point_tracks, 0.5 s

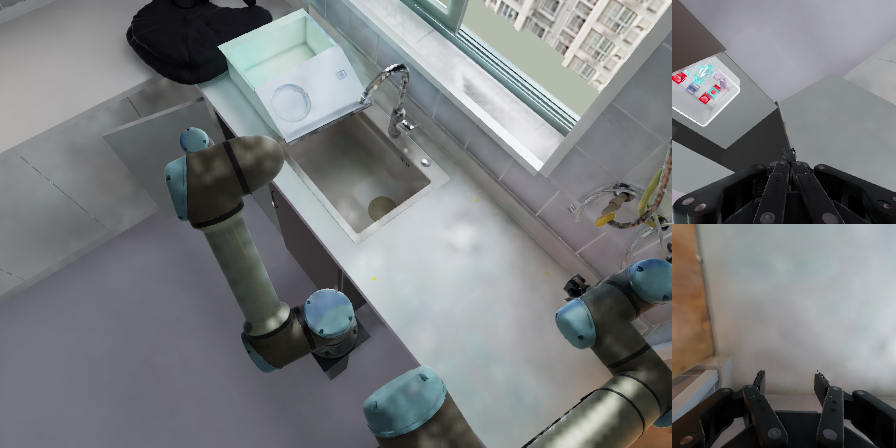R 570 196 995, 14 33 93, -61 -72 34, 60. L -427 -234 1491, -12 -2 99, -99 -10 -12, 1. Camera 1928, 0 -42 -91
0: (605.2, 300.2, 0.883)
1: (596.1, 322.4, 0.982)
2: (568.3, 295.1, 1.009)
10: (206.9, 151.4, 1.372)
11: (209.9, 156.2, 1.490)
12: (216.1, 156.9, 1.492)

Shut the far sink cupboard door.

0: (605.3, 300.2, 0.883)
1: (596.1, 322.4, 0.981)
2: (568.5, 295.3, 1.009)
10: (196.3, 141.8, 1.366)
11: (197.6, 147.8, 1.481)
12: (203.7, 148.1, 1.485)
